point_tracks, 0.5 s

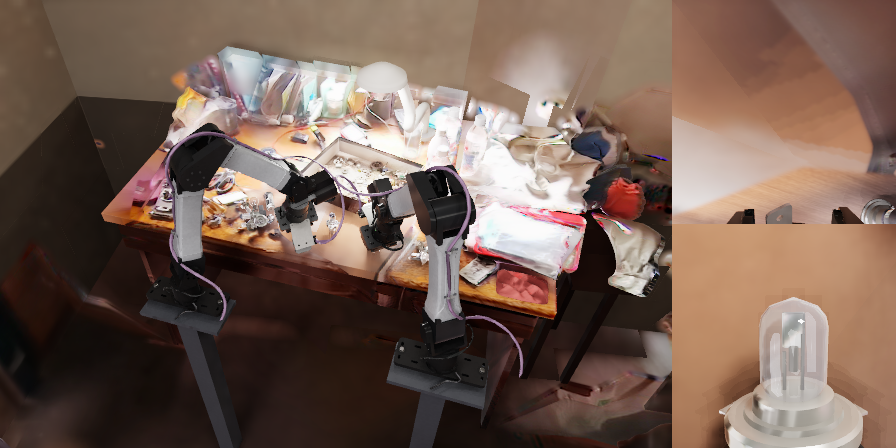R 105 58 1431, -16 40 90, 92 -26 28, 21. L -111 3 1441, -10 33 94, -94 28 -20, 22. Camera 1038, 0 -73 -68
0: (385.1, 228.0, 1.323)
1: (367.5, 247.4, 1.425)
2: (381.3, 243.2, 1.437)
10: (296.8, 209.2, 1.328)
11: (288.1, 227.1, 1.437)
12: (302.6, 222.8, 1.445)

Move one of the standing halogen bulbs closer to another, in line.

0: (385.1, 227.9, 1.323)
1: (368.8, 246.9, 1.426)
2: (380.0, 243.5, 1.436)
10: (295.6, 220.1, 1.336)
11: (288.9, 231.5, 1.450)
12: (301.6, 230.4, 1.454)
